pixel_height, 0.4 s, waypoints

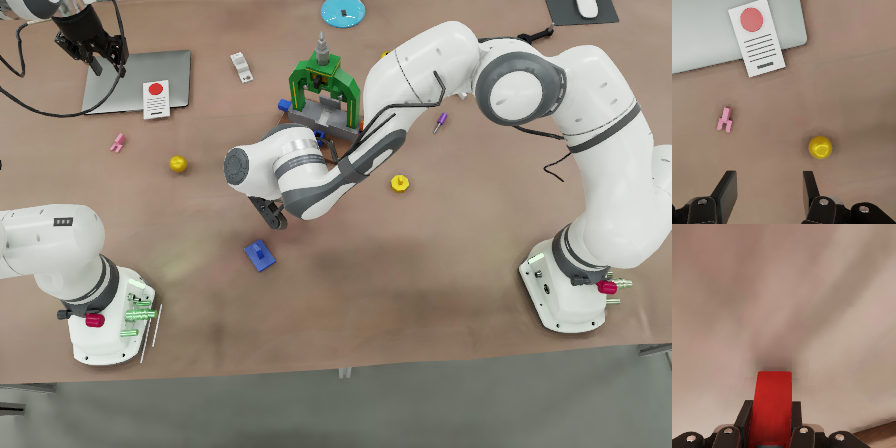R -46 1015 536, 41 86 29, -58 0 81, 29. L -501 763 713, 0 100 0, 99 0 -12, 50. Camera 1057, -1 91 41, 100 1 0

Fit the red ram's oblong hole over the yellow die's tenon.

R333171138500537500471 L169054229533513491501
